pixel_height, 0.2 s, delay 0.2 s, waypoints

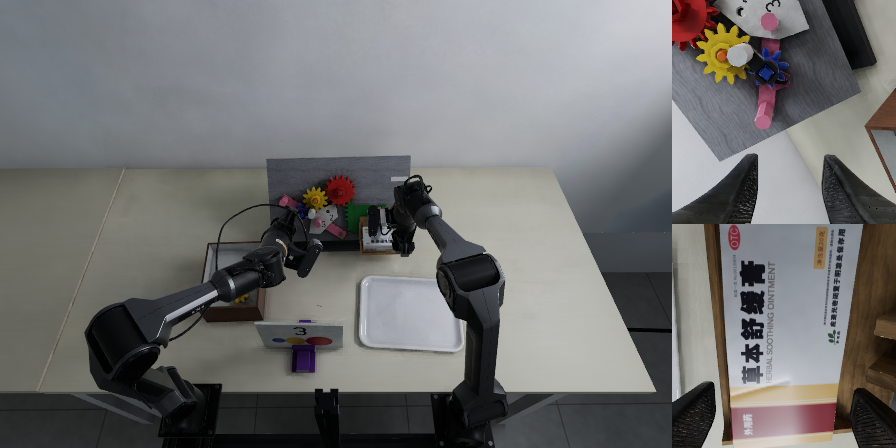R 158 932 592, 1 98 17, 0 -17 98, 81. L -138 806 523, -1 65 76, -48 66 -57, 39. Camera 1030, -1 83 56, 100 1 0

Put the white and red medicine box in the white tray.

R399236090502498500501 L280232224501500501501
